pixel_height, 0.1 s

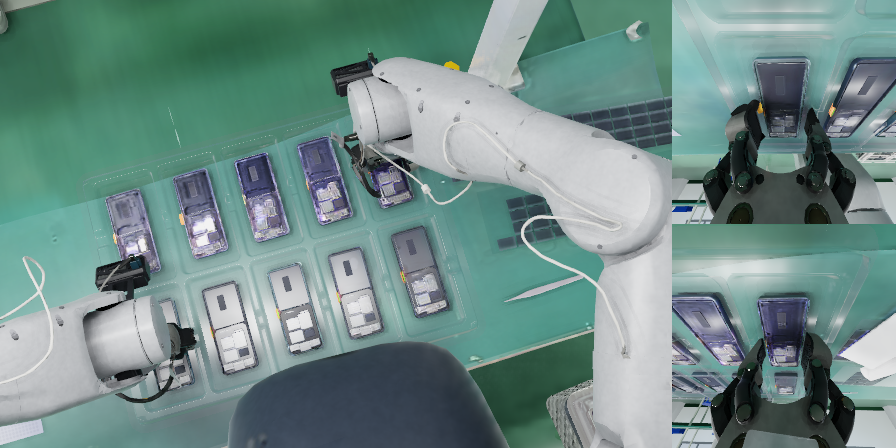R 71 1184 316, 0 100 0, 96 0 29, 52. L -237 1185 44, 1 100 0, 96 -1 28, 58. Camera 1202, 0 98 18, 100 0 0

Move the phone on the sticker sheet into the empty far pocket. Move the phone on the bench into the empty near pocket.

R385160017500501500513 L165347017500501501506
